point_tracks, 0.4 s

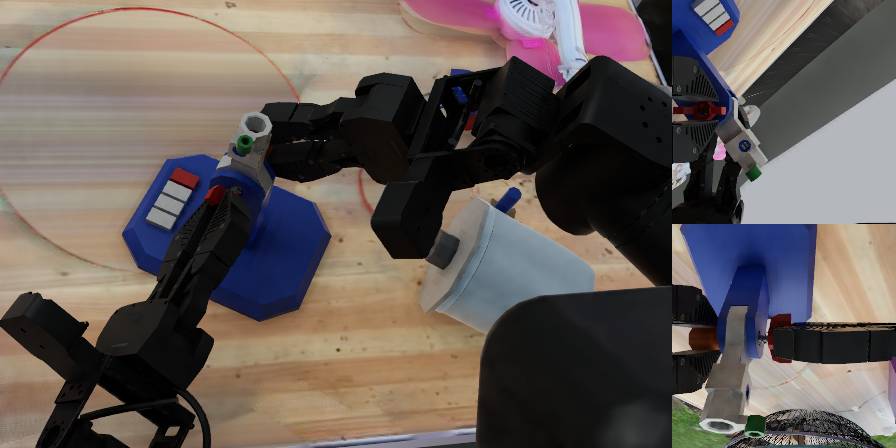R -71 -72 904, -81 6 59, -48 -65 -59, 21. L -100 -11 859, 34 -76 56, 72 -17 -67, 18. Camera 850, 21 -50 -84
0: (365.7, 132.8, 0.834)
1: (272.0, 162.2, 0.916)
2: (249.2, 132.0, 0.892)
10: (166.2, 321.2, 0.793)
11: (238.3, 207.9, 0.847)
12: (210.6, 215.6, 0.872)

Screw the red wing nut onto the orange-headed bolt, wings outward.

0: (366.0, 132.9, 0.834)
1: (269.3, 158.3, 0.913)
2: (252.7, 136.3, 0.896)
10: (167.9, 320.3, 0.796)
11: (238.0, 214.7, 0.860)
12: (212.0, 206.1, 0.864)
